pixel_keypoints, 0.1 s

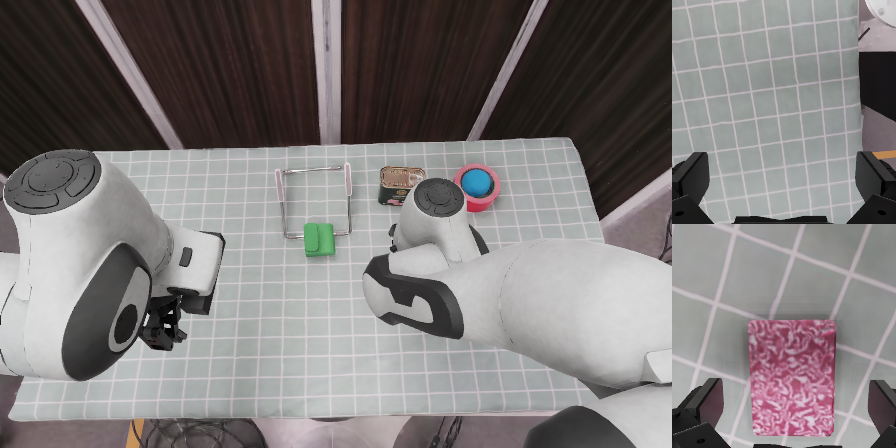R 144 94 906, 1 40 92, 35 86 -38, 85. L -213 114 627, 1 45 89, -10 89 -45, 85. Camera 907, -1 -40 -92

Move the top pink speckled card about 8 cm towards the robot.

R578537502559534501580602501
